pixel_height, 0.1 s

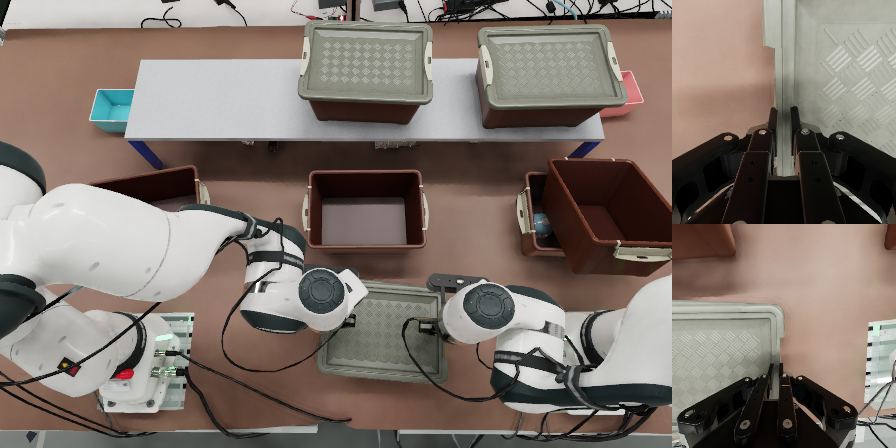R 221 959 62, 3 100 -4, 100 -3 -9, 12. L -47 957 82, -3 100 -6, 100 2 -8, 12. Camera 1036, -2 95 32, 100 3 0

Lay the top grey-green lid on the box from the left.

R451321158504500503488 L324311155506501497488
